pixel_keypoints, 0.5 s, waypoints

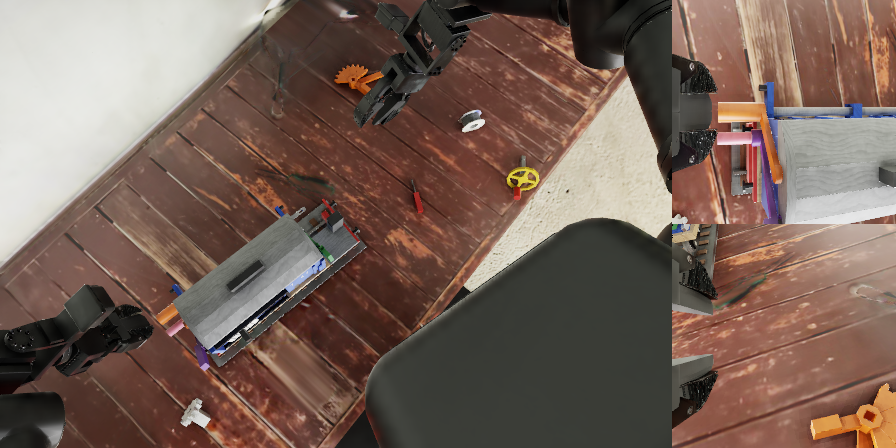R 72 -222 945, -47 51 72, 74 -22 64, 37. L -352 179 787, 30 0 95, 63 75 -20, 0. Camera 953, 0 -27 -96

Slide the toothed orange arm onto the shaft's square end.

R559271518525319551545300535 L252678541310659535304646534
